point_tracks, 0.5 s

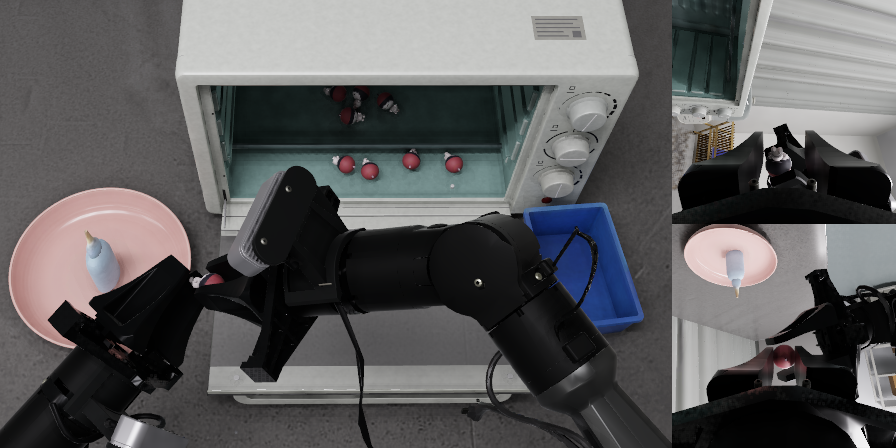R -90 47 682, -84 10 53, -27 77 -57, 19. L -122 47 691, 66 -74 12, -28 -39 -88, 32. Camera 894, 1 -48 -87
0: (350.5, 274.6, 0.618)
1: (228.8, 264.8, 0.693)
2: (211.5, 304.9, 0.671)
10: (77.5, 399.6, 0.676)
11: (167.7, 271.8, 0.669)
12: (196.1, 293.6, 0.714)

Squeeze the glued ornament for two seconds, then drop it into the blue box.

0: (350.6, 274.4, 0.617)
1: (227.5, 267.5, 0.691)
2: (212.8, 301.6, 0.672)
10: (78.7, 400.1, 0.675)
11: (175.9, 277.6, 0.675)
12: (192.9, 290.5, 0.703)
